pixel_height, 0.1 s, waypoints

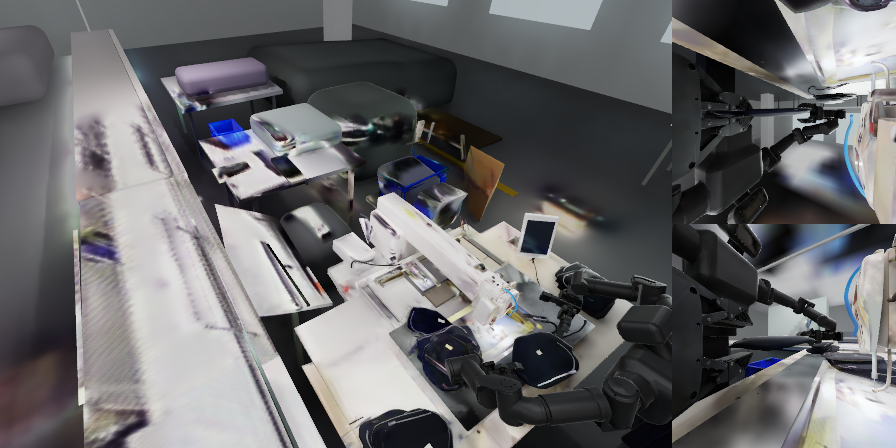R 1027 1373 868, -58 1 -81, 1 100 1, 52. L 768 1370 710, 99 0 14, 0 -100 0, 11. Camera 1529, 0 64 77, 100 0 0

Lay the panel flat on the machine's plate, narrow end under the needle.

R561337156499499500501 L519368159501499500489
